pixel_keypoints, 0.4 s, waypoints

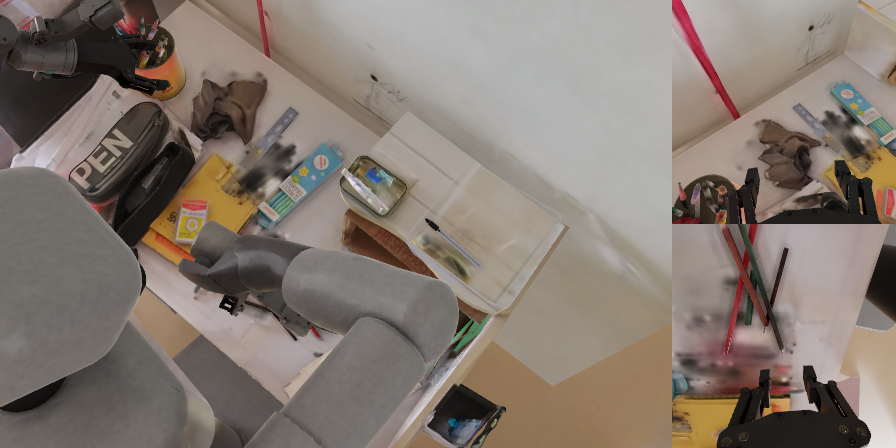R -151 121 1174, -2 33 94, -51 81 -30, 32. L -297 -262 1156, 76 -4 65, 33 88 -33, 72. Camera 1218, 0 -37 -93

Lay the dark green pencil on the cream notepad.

R399576513414589511403627511
